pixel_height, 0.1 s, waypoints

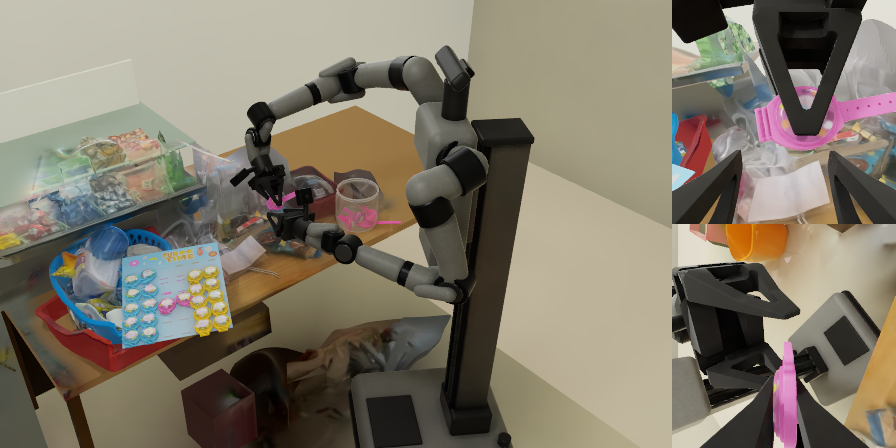R -162 1068 1664, 37 65 -66, -58 72 38, 10. L -157 1085 1634, -68 3 73, 71 24 66, 55. Camera 1322, 0 56 83, 100 0 0

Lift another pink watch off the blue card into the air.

R294185263518496513490 L251235232498477479501
